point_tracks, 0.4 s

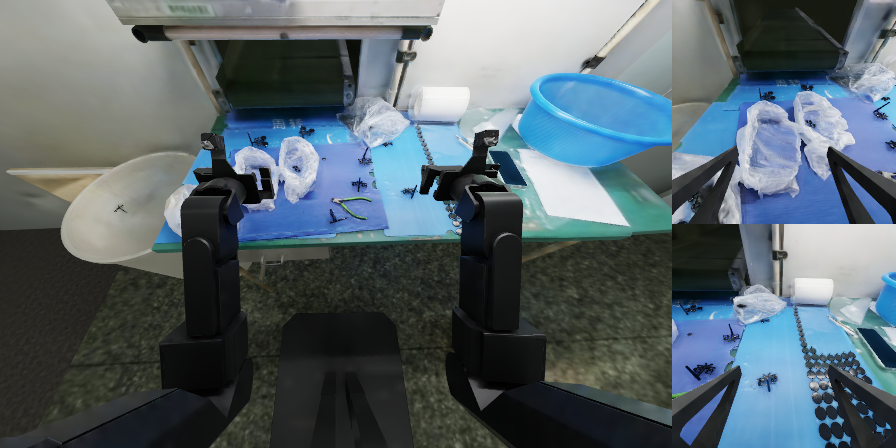R 261 -131 448, 2 -63 78, 100 -1 -3, 99. L -210 -123 445, -2 -63 78, 100 -1 2, 99. Base. Camera 469, 0 -49 -87
0: (473.2, 194.5, 0.355)
1: (420.3, 169.5, 0.450)
2: (471.3, 168.6, 0.446)
10: (224.8, 198.1, 0.351)
11: (272.5, 171.7, 0.446)
12: (221.7, 171.9, 0.444)
base: (0.000, 0.000, 0.000)

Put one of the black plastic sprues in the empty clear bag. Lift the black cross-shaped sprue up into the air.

0: (473.3, 194.3, 0.354)
1: (420.3, 169.4, 0.450)
2: (471.3, 168.6, 0.446)
10: (224.8, 198.1, 0.351)
11: (272.4, 171.7, 0.446)
12: (221.6, 171.9, 0.444)
base: (0.020, 0.002, 0.010)
